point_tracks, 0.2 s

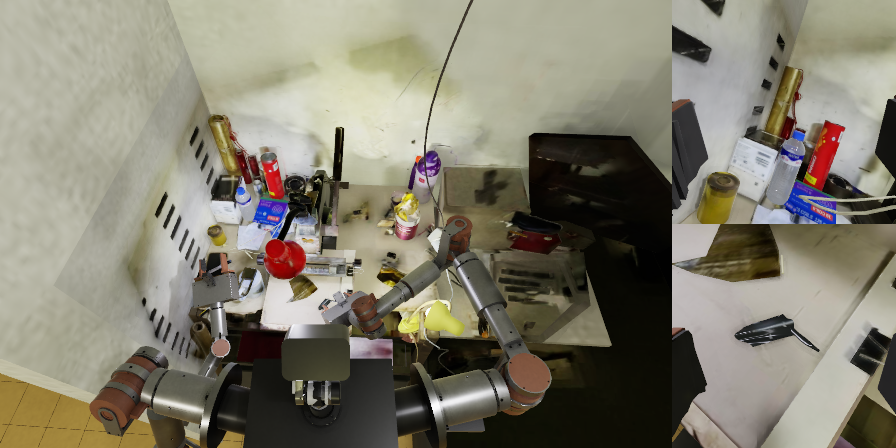R 2 255 1250, -35 -6 94, 85 -45 29, 71. L -412 122 1294, -18 -94 30, 93 -26 -25, 72. Camera 1373, -2 -57 -82
0: (350.8, 312.9, 1.138)
1: (324.4, 310.2, 1.237)
2: (348.3, 295.8, 1.263)
10: (216.0, 296.2, 1.258)
11: (224.5, 257.2, 1.282)
12: (201.2, 263.8, 1.306)

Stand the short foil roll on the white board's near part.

0: (350.8, 313.0, 1.138)
1: (324.3, 310.2, 1.237)
2: (348.4, 295.8, 1.263)
10: (210.0, 281.6, 1.251)
11: (209.7, 242.1, 1.269)
12: (189.7, 254.2, 1.299)
